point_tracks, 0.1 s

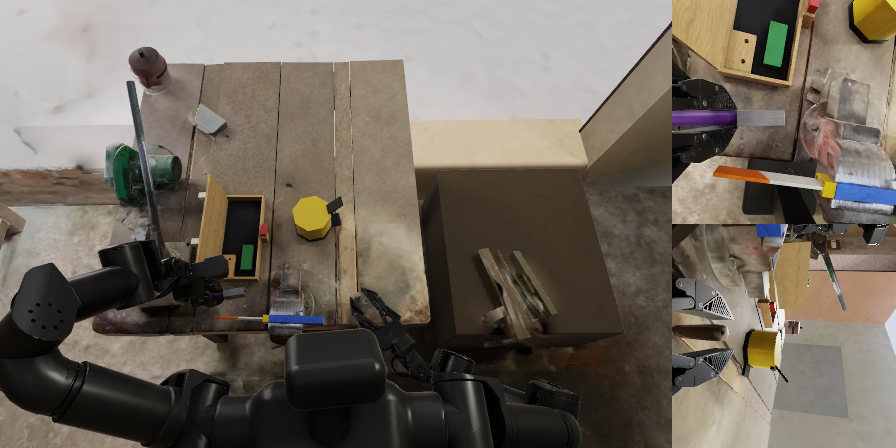R 62 201 1190, -61 -71 36, 79 -58 18, 35. L -318 192 1147, 27 36 89, 16 90 -41, 18. Camera 1265, 0 -41 -91
0: (386.3, 330.9, 1.147)
1: (350.6, 302.5, 1.184)
2: (366.2, 290.3, 1.195)
10: (192.1, 285.3, 1.040)
11: (217.7, 302.7, 1.139)
12: (217.1, 289.0, 1.155)

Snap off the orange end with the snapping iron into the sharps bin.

0: (388.5, 329.1, 1.121)
1: (352.5, 299.5, 1.158)
2: (367.3, 287.9, 1.167)
10: (184.4, 283.6, 1.028)
11: (211.1, 297.7, 1.131)
12: (210.9, 290.4, 1.139)
